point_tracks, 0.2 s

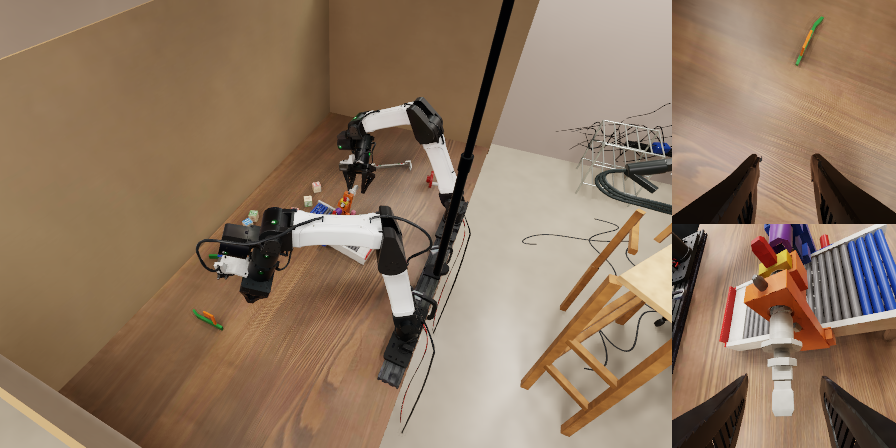R 73 -123 1394, -16 99 -2, -83 -12 55, 54. L -206 167 957, -34 65 68, 4 -72 70, 36. Camera 1046, 0 -70 -72
0: (361.8, 156.8, 1.396)
1: (365.4, 190.5, 1.374)
2: (347.7, 188.9, 1.414)
10: (262.8, 263.7, 0.875)
11: (254.5, 282.5, 0.976)
12: (250.2, 301.6, 0.937)

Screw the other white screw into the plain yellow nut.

0: (367.9, 152.0, 1.379)
1: (367.4, 187.3, 1.374)
2: (349.0, 182.0, 1.404)
10: (262.8, 263.8, 0.875)
11: (254.6, 282.3, 0.977)
12: (250.2, 301.8, 0.937)
